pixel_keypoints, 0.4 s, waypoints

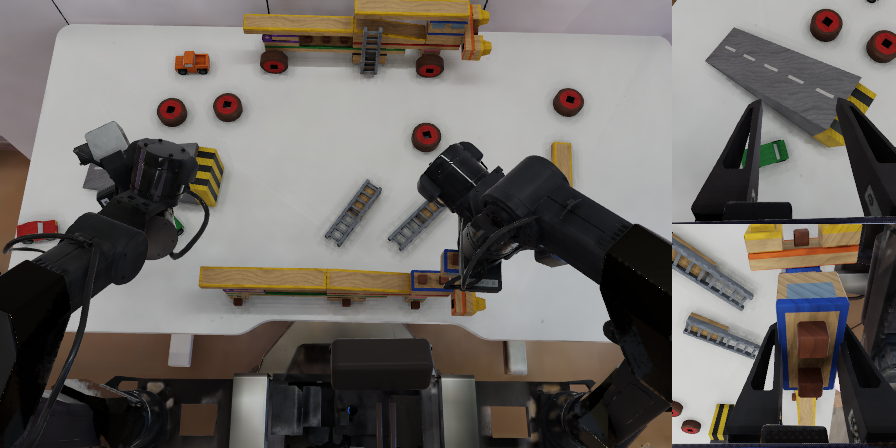R 176 54 789, -1 32 95, -5 94 -32, 31. L -273 -73 817, -34 -44 83, 88 -46 11, 47. Camera 954, 0 -32 -95

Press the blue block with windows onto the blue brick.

R633518490612547485613568498 L312476500330405501284439500
